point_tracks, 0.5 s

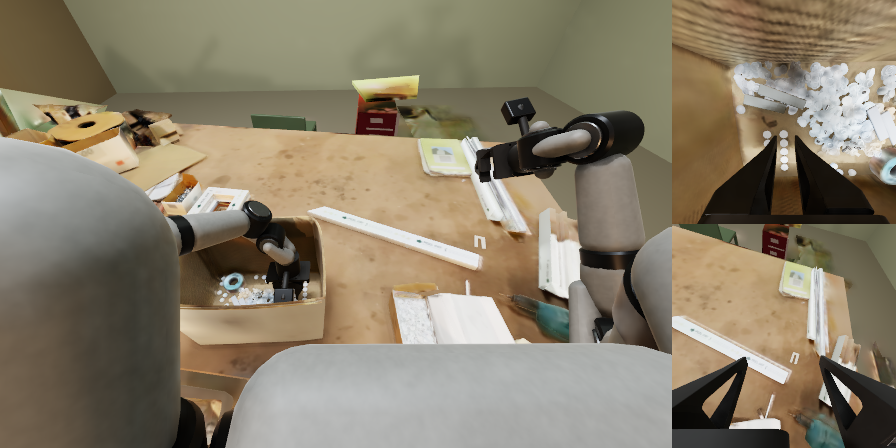R 366 -133 569, 12 -9 99, 98 -16 -14, 89. L -115 188 669, 0 83 56, -100 2 -3, 22. Base. Camera 659, 0 -70 -72
0: (533.7, 154.9, 0.450)
1: (473.5, 169.3, 0.576)
2: (525.2, 160.0, 0.561)
10: (287.6, 261.1, 0.602)
11: (284.4, 295.4, 0.668)
12: (300.2, 295.0, 0.669)
base: (0.000, 0.000, 0.000)

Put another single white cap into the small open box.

0: (533.7, 155.0, 0.450)
1: (473.5, 169.3, 0.576)
2: (525.2, 160.1, 0.562)
10: (288.9, 264.5, 0.613)
11: (285.5, 297.8, 0.679)
12: (301.4, 297.4, 0.680)
base: (0.000, 0.000, -0.001)
